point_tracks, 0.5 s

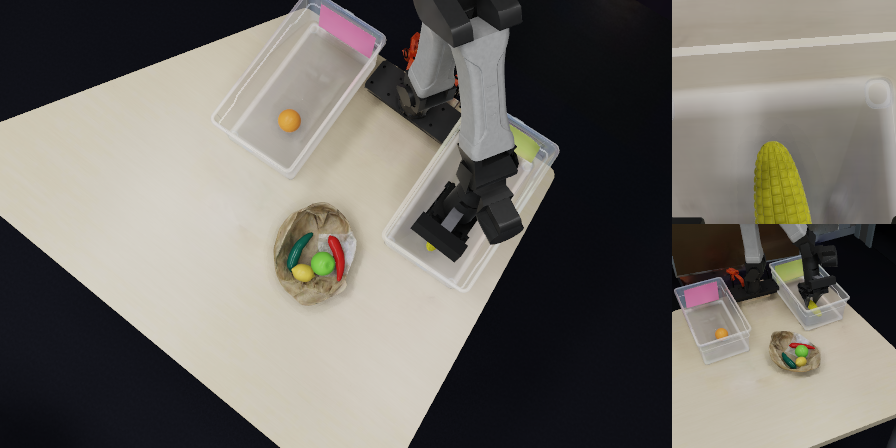R 213 -13 1085, -25 46 85, -78 -62 10, 25. Camera 1092, 0 -17 -99
0: (478.0, 184.8, 0.982)
1: (458.3, 224.8, 1.082)
2: (439.1, 210.0, 1.087)

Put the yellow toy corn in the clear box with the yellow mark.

0: (478.8, 185.9, 0.982)
1: (456.1, 224.9, 1.081)
2: (441.5, 213.3, 1.085)
